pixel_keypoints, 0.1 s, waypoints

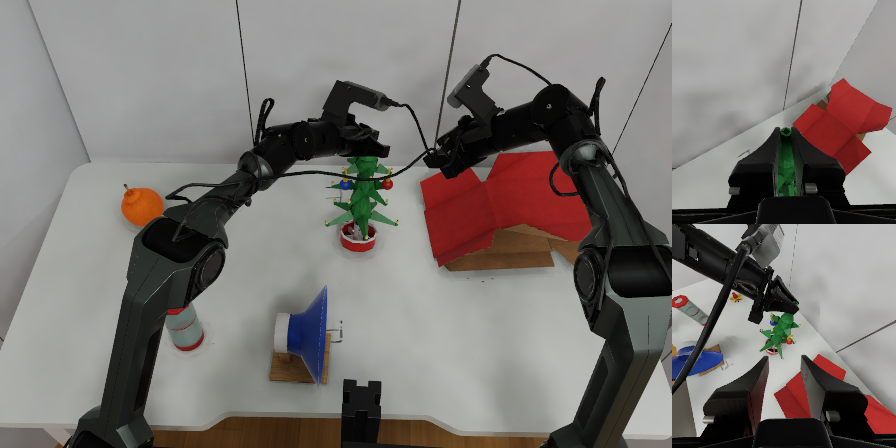R 167 -119 971, -59 13 79, 55 -65 52, 41. L 59 -162 1071, 58 -17 80, 78 39 -49, 13. Camera 980, 0 -62 -79

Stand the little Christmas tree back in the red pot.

R660364501594407502609377499 L495391496545385488537377483
